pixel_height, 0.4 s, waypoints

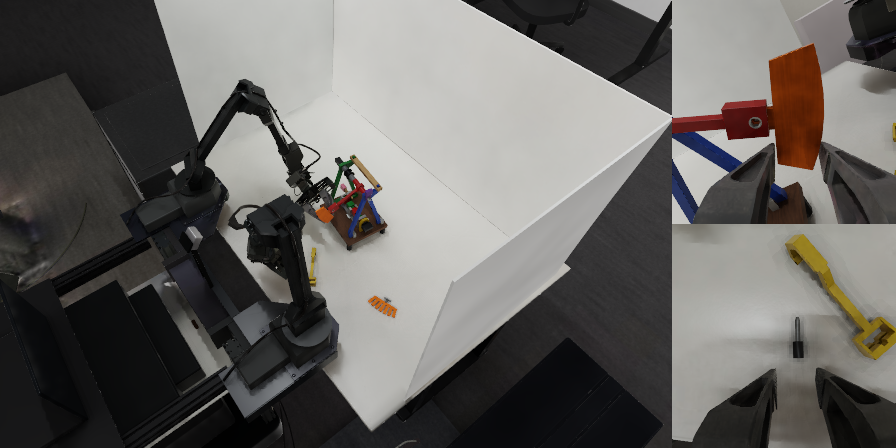R -152 1174 692, 27 92 29, 71 2 -71, 27. L -28 1099 818, 49 0 -87, -75 51 -42, 30. Camera 1231, 0 81 58, 100 0 0

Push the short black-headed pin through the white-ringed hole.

R291270015499500499501 L327216132500500500470
